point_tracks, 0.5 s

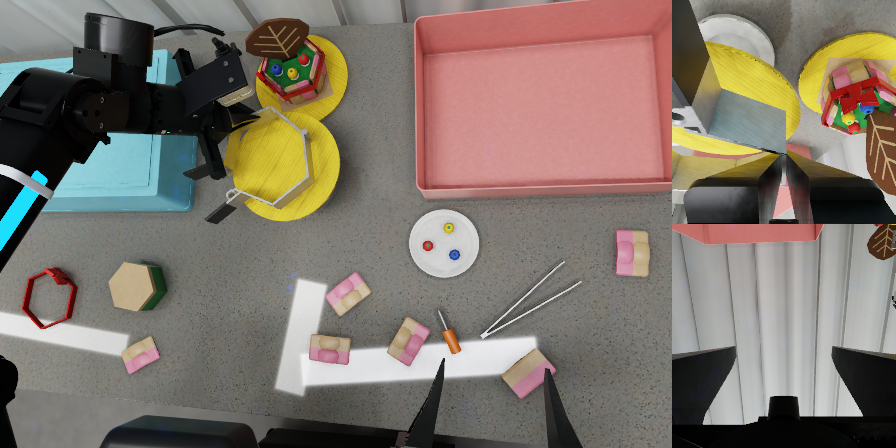R 136 132 416, 9 -98 20, -98 -5 20, 84. L -113 -141 637, 69 -9 72, -32 -93 18, 3. Camera 726, -21 -13 -97
0: (490.7, 530.7, 0.392)
1: (558.1, 384.1, 0.406)
2: (432.7, 370.8, 0.426)
10: (164.6, 110.7, 0.550)
11: (247.8, 109.9, 0.639)
12: (252.7, 125.3, 0.634)

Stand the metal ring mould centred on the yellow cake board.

0: (490.7, 530.7, 0.392)
1: (558.2, 384.1, 0.406)
2: (432.7, 370.8, 0.426)
10: (168.2, 111.2, 0.554)
11: (252.4, 111.9, 0.640)
12: (256.4, 125.4, 0.636)
